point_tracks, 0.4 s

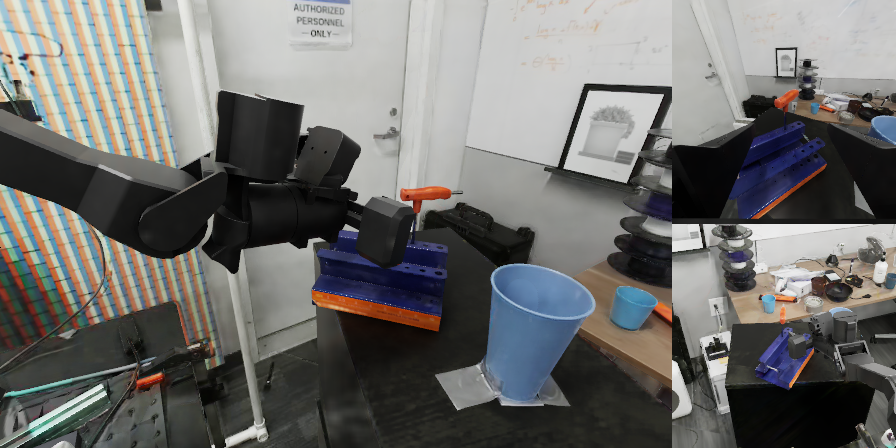R 49 -21 417, 72 -9 69, 67 34 -66, 83. Camera 337, -1 -90 -43
0: (299.7, 213.1, 0.334)
1: (346.6, 195.5, 0.451)
2: (408.8, 220.6, 0.383)

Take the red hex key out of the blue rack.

0: (323.4, 243.0, 0.358)
1: (357.8, 209.4, 0.473)
2: (420.6, 229.5, 0.410)
